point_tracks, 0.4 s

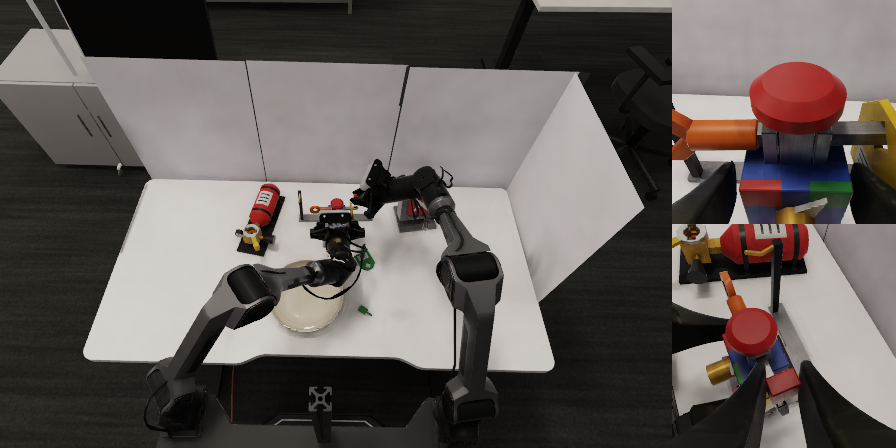R 54 -71 1045, -72 9 69, 37 -79 49, 17. L 2 -15 1105, -3 -55 83, 100 -2 3, 60. Camera 1028, 1 -55 -83
0: (393.8, 190.3, 0.963)
1: (354.2, 202.6, 1.036)
2: (358.9, 192.0, 1.054)
10: (338.1, 244.0, 1.005)
11: (350.9, 218.3, 1.106)
12: (322.2, 218.9, 1.104)

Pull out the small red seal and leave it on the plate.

0: (393.8, 190.3, 0.963)
1: (354.5, 201.8, 1.038)
2: (358.6, 192.8, 1.053)
10: (338.6, 249.5, 0.989)
11: (351.6, 223.0, 1.090)
12: (322.2, 223.4, 1.088)
